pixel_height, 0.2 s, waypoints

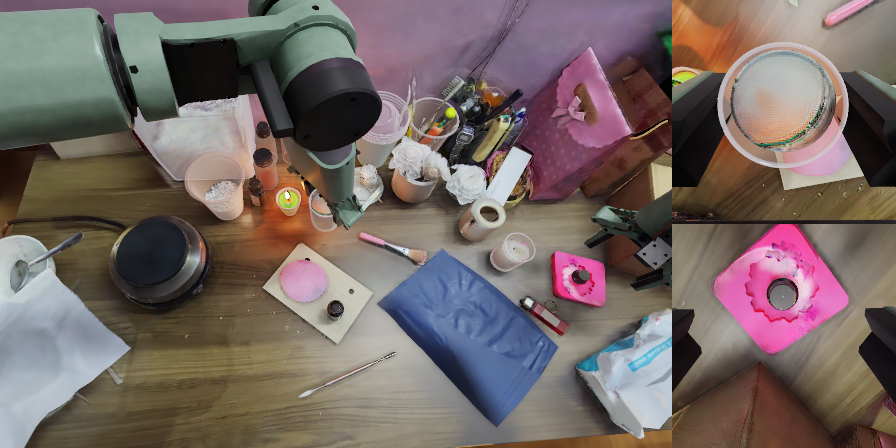R 460 529 189, 0 100 0, -62 0 79, 73. L 13 497 264, 10 99 9, 68 0 -73, 49. Camera 626, 5 91 42, 100 -5 0

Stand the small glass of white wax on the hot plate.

R613263096500500500502 L326205139500500500494
